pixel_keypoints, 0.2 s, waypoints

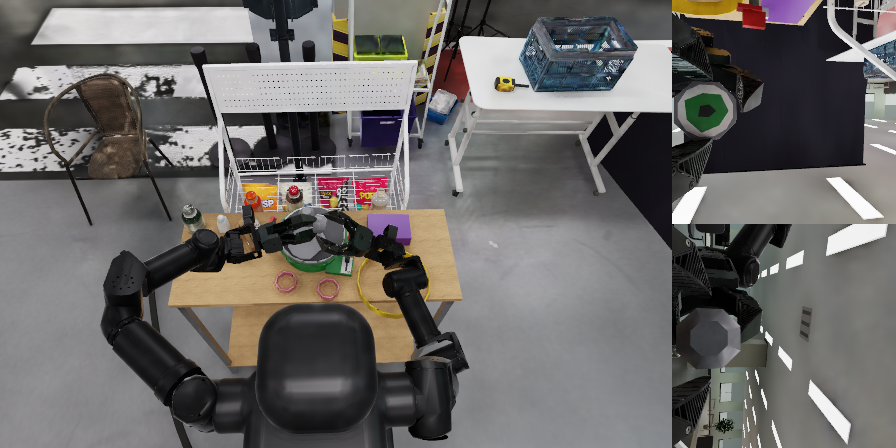R -54 2 1208, -90 -37 -21, 22 -83 51, 72. L -55 0 1206, 96 -28 11, -6 -53 -85, 52. Camera 1361, 1 -55 -84

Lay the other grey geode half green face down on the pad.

R518523500479515506485488494 L442517500480492504482508497
